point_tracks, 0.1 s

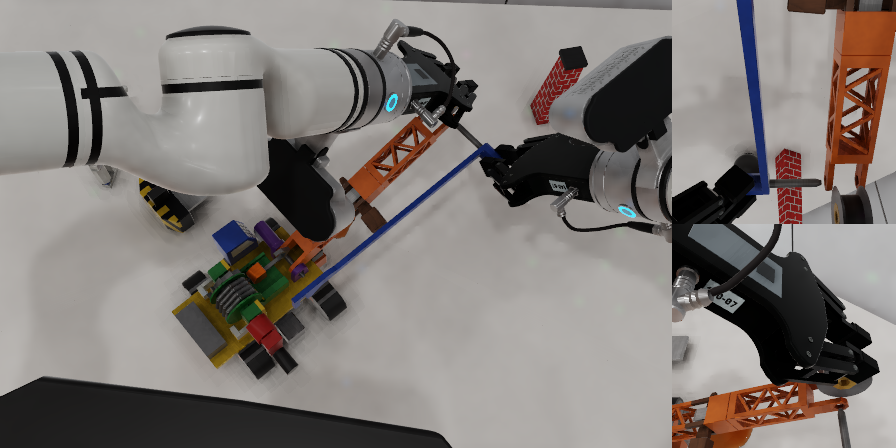R 157 -60 684, -44 -16 88, 76 -60 27, 14. L 112 -133 667, 56 -19 80, -64 -71 28, 17. Camera 756, 0 -38 -93
0: (596.3, 174.2, 0.578)
1: (488.3, 171.4, 0.680)
2: (512.6, 151.3, 0.689)
10: (391.5, 87.0, 0.571)
11: (441.9, 69.0, 0.672)
12: (469.4, 95.4, 0.662)

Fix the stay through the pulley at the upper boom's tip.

0: (596.5, 173.8, 0.578)
1: (493.3, 167.1, 0.681)
2: (507.8, 155.1, 0.687)
10: (391.2, 88.9, 0.573)
11: (446.7, 75.6, 0.672)
12: (463.6, 91.8, 0.666)
